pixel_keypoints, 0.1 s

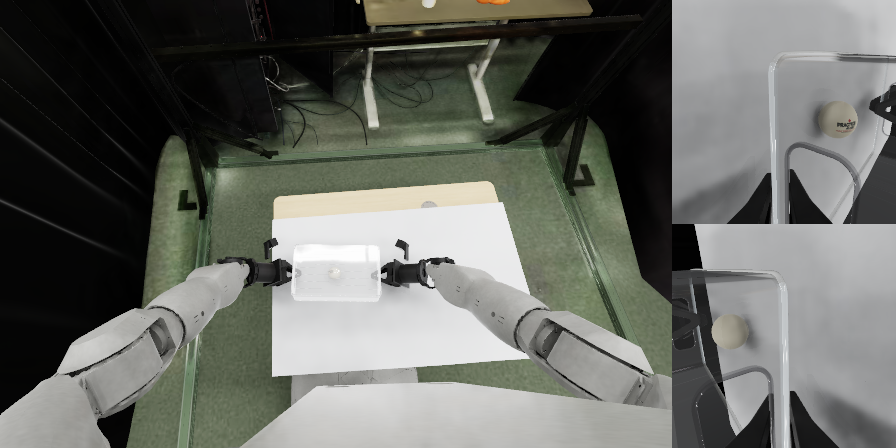R 123 160 1028, -82 14 55, 56 34 75, 10. L -121 155 1031, 78 13 61, 61 -31 -72, 10. Base. Camera 1043, -1 -40 -92

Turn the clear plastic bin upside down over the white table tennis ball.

R575575507538577511541579504 L427572506464574509460576502 B500500500
